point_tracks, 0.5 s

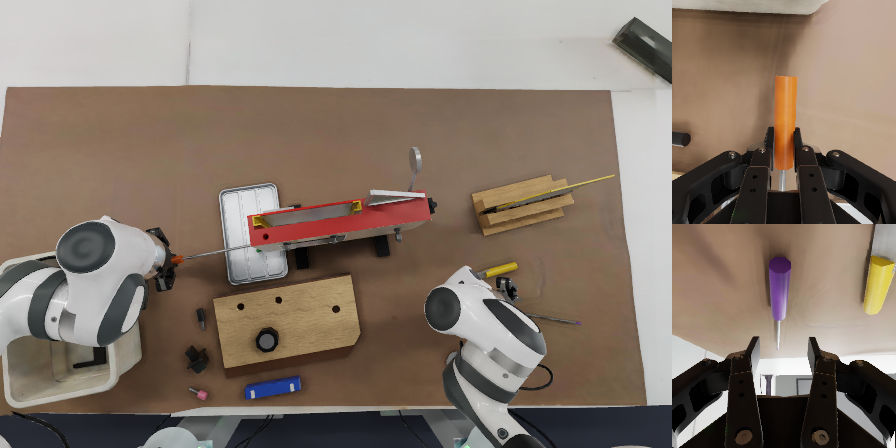R 407 197 807, 70 18 69, 12 -98 14, 47. L -371 84 800, -13 15 98, -23 -96 12, 19. Camera 885, 3 -13 -99
0: (494.6, 309.6, 0.723)
1: (514.1, 325.6, 0.802)
2: (515.8, 295.5, 0.811)
10: (150.8, 257.9, 0.682)
11: (169.8, 252.8, 0.802)
12: (172.9, 269.5, 0.797)

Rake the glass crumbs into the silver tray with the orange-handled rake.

0: (494.6, 309.5, 0.723)
1: (514.2, 325.7, 0.802)
2: (515.8, 295.5, 0.811)
10: (154.3, 257.0, 0.683)
11: (173.2, 256.0, 0.801)
12: (174.7, 264.6, 0.799)
